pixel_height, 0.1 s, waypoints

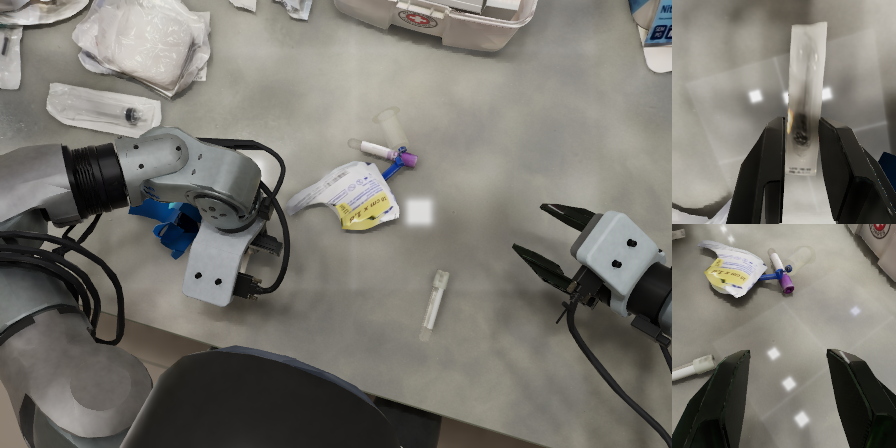R 181 601 40, -66 57 49, 60 1 80, 41. L -119 701 35, -7 96 -26, -95 1 30, 18. Camera 714, -2 100 8, 100 2 0

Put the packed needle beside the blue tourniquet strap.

R538231112500500501501 L244242012500499500482
